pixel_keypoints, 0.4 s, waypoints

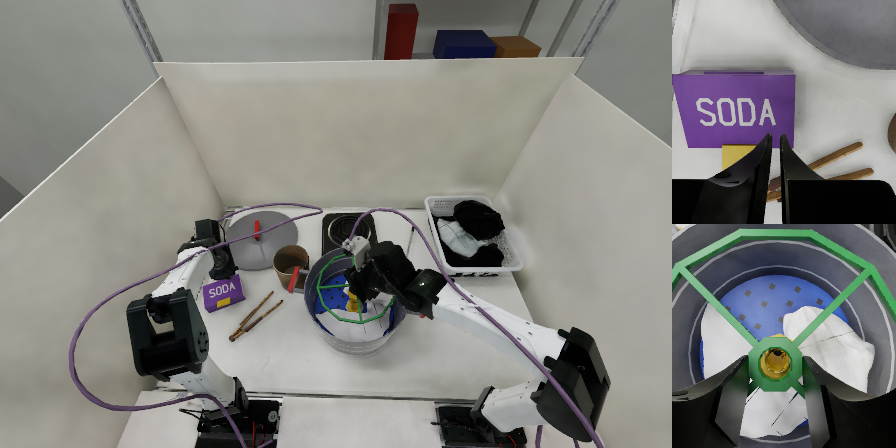R 56 163 749, -58 2 82, 65 -59 47, 42. L -349 165 883, -16 27 95, 92 -31 24, 5. Camera 873, -2 -65 -76

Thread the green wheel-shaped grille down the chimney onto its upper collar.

R552600503514597507526579499 L385569500399572501388578499
